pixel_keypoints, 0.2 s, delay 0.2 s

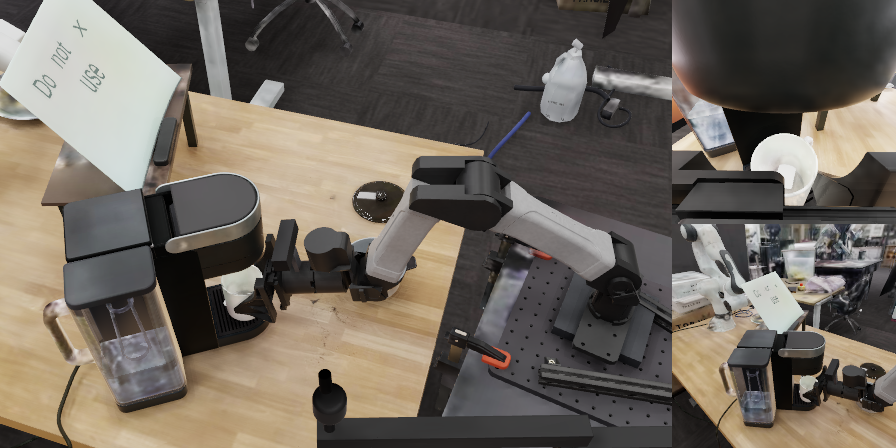R -163 127 1216, -97 5 22, 12 -73 67, 68. Camera 1050, 0 -67 -74

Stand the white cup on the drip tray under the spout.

R472602502404625508412582495
